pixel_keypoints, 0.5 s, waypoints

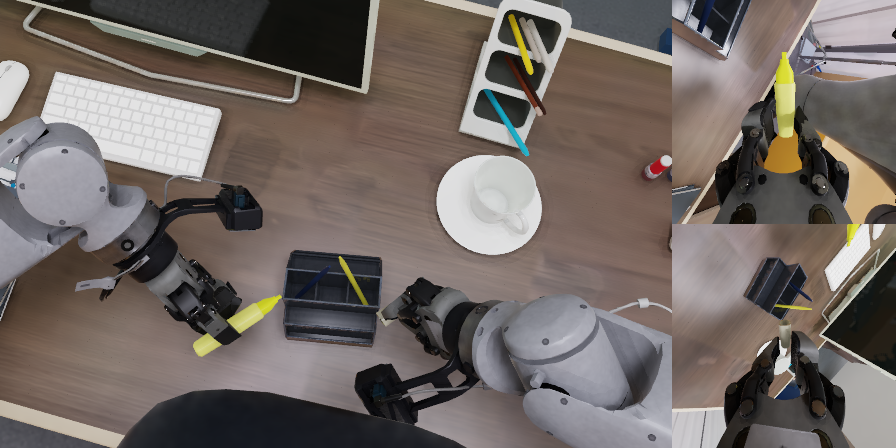R 76 96 762, -46 -7 89, -48 -82 -31, 15. L -125 115 757, 53 67 52, 38 36 -85, 23. Camera 1034, 0 -27 -96

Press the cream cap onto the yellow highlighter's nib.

R591653475530616473523595477 L364550495434674487431662463
